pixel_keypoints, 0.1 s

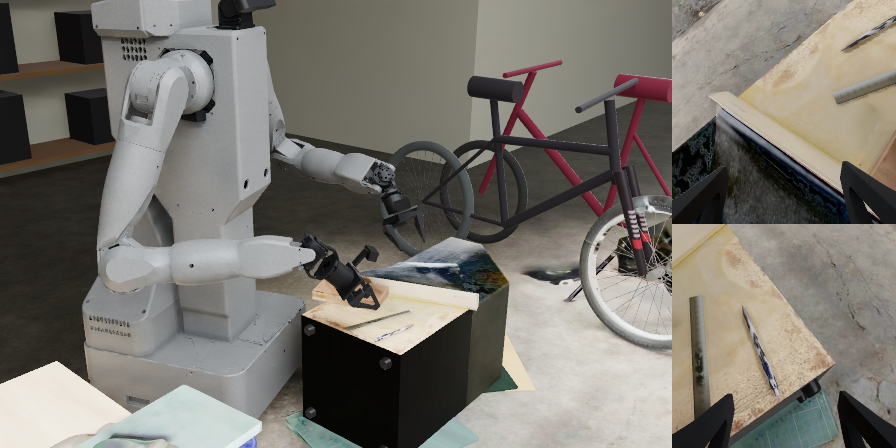R 85 186 1761, 70 56 45, 28 36 -89, 64. L 213 53 2028, 35 88 -31, -93 34 -11, 70. Camera 908, 0 -94 -34

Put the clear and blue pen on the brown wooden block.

R513578506536607508549627514 L568476494567541501594528494
